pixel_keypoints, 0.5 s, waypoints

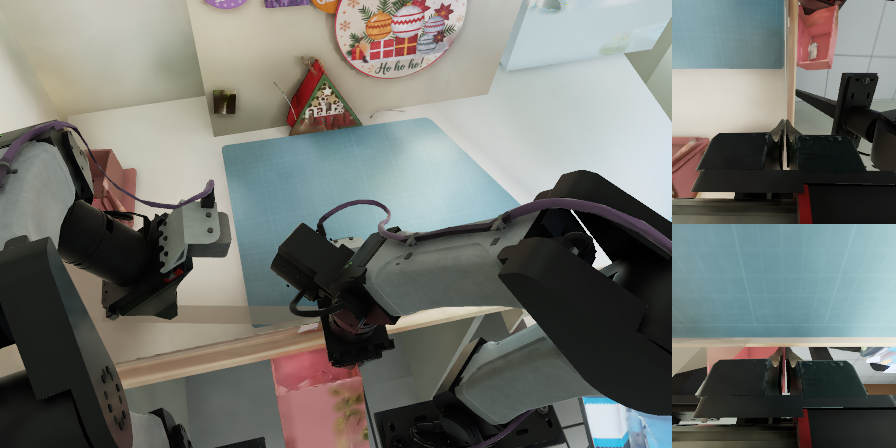R 21 176 763, -7 35 94, 98 -17 13, 3. L -190 96 668, 53 45 72, 22 74 -63, 1. Camera 706, 2 -53 -85

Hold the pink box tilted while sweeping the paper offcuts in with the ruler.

R535675500518702499531698498 L247579512340640511339621506
